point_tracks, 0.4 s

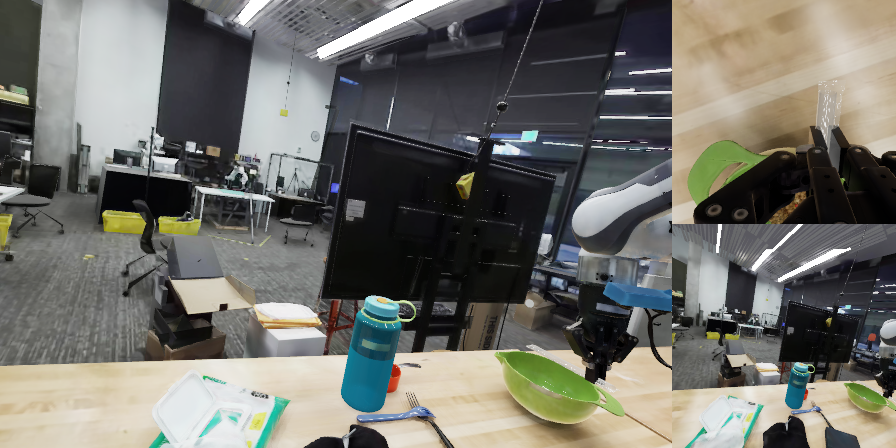R 481 281 600, -13 99 -4, -99 -14 -4, 10. Camera 419, 19 -98 -12
0: (601.6, 310.8, 0.606)
1: (603.1, 376.6, 0.601)
2: (587.4, 374.7, 0.600)

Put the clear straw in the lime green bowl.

0: (603.1, 305.2, 0.632)
1: (606.6, 370.4, 0.615)
2: (591.2, 367.5, 0.615)
